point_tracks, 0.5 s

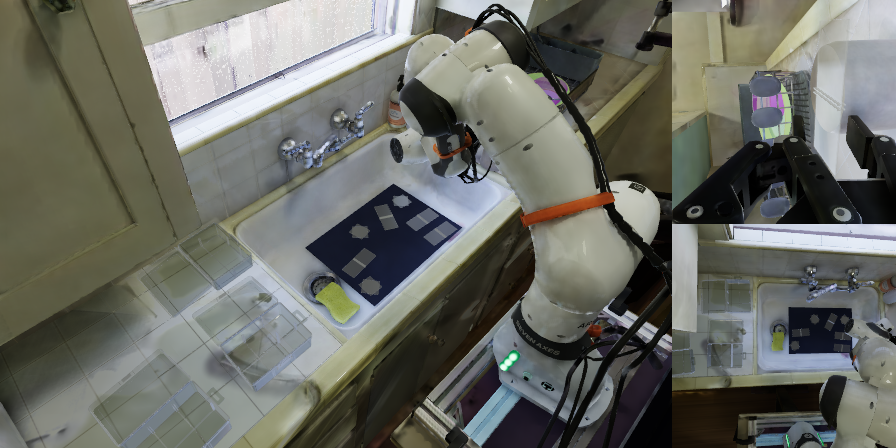R 452 -266 1294, 86 -21 47, -17 75 64, 37. Camera 868, 0 -69 -73
0: (457.1, 140.8, 1.237)
1: (489.6, 127.6, 1.276)
2: (482.2, 144.1, 1.312)

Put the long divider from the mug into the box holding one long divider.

0: (457.0, 140.9, 1.236)
1: (487.1, 133.1, 1.286)
2: (484.5, 138.9, 1.299)
